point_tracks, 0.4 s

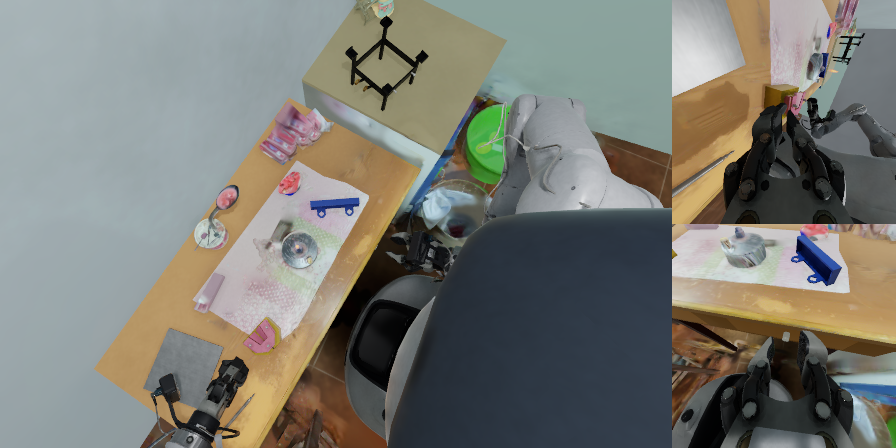R 140 56 888, -87 -20 44, 33 -92 23, 32. L -213 302 763, 32 -64 70, 19 -68 -70, 0. Camera 972, 0 -24 -97
0: (439.5, 257.8, 0.835)
1: (388.5, 256.0, 0.882)
2: (394.5, 236.6, 0.894)
10: (205.3, 420.9, 0.678)
11: (237.3, 361.9, 0.756)
12: (237.4, 365.6, 0.770)

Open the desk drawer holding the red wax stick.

0: (438.6, 261.1, 0.860)
1: (389.0, 259.2, 0.906)
2: (395.1, 239.8, 0.918)
10: (205.4, 420.9, 0.678)
11: (237.4, 361.8, 0.756)
12: (237.5, 365.6, 0.770)
